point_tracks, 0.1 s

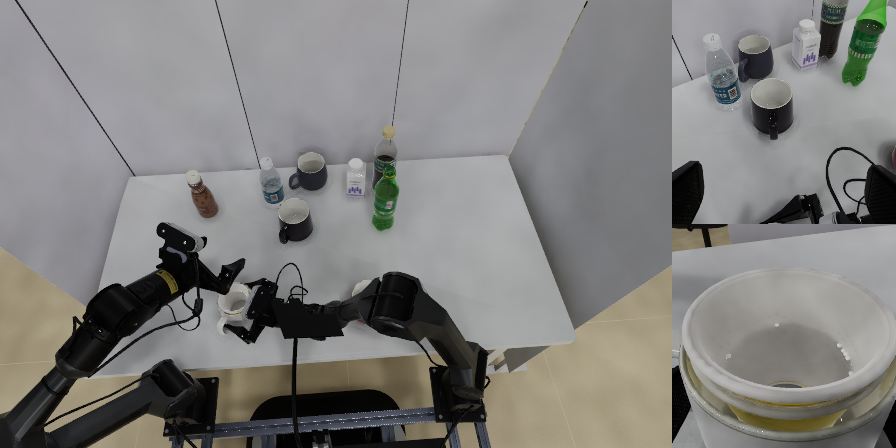R -235 197 976, -91 -8 42, 30 -80 51, 99. L -221 57 779, 43 -32 85, 86 43 -28, 87. Camera 975, -1 -54 -84
0: (280.2, 315.1, 0.926)
1: (226.7, 329.8, 0.946)
2: (247.9, 284.7, 1.006)
10: (171.6, 281.2, 0.678)
11: (242.6, 266.7, 0.764)
12: (198.5, 241.5, 0.794)

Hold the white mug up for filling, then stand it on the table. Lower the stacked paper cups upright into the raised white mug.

0: (281.5, 314.3, 0.927)
1: (228.2, 328.9, 0.949)
2: (249.8, 283.6, 1.009)
10: (171.7, 281.2, 0.678)
11: (242.8, 266.7, 0.764)
12: (198.4, 241.3, 0.794)
